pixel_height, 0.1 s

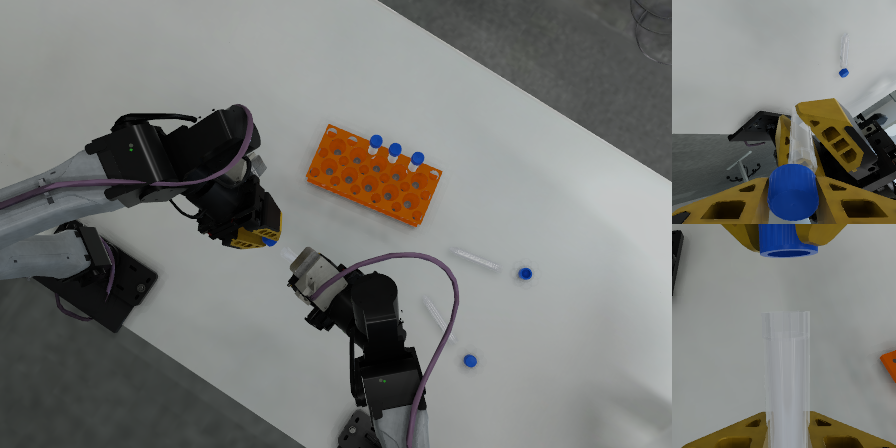R -47 814 6, -63 55 55, 65 0 76, 13. L -98 761 52, 53 70 -47, 84 -43 32, 20. Camera 971, 0 100 9, 100 0 0

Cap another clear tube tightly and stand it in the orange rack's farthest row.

R305269157500500500487 L267237216499501497487
